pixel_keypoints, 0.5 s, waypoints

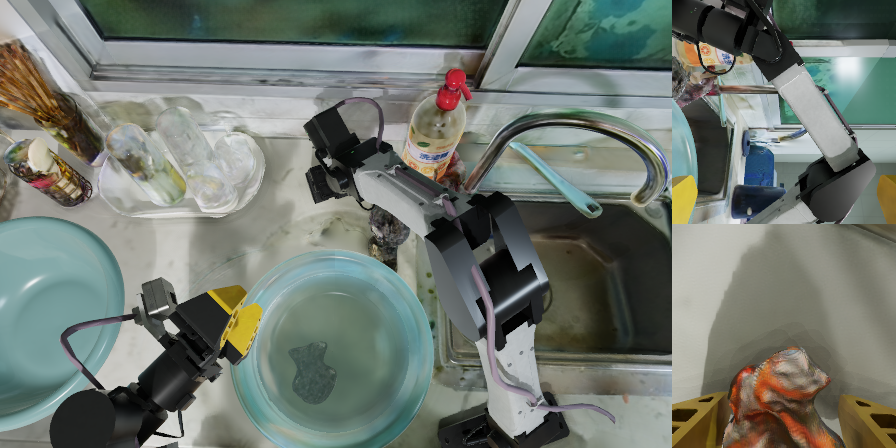R 0 -84 842, -13 -2 99, 94 -32 12, 57. L -109 97 512, 67 -69 27, -1 -37 -93, 92. Camera 768, 0 -36 -93

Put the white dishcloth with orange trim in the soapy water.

R509428500485443501514429499 L331740499399605495418634504
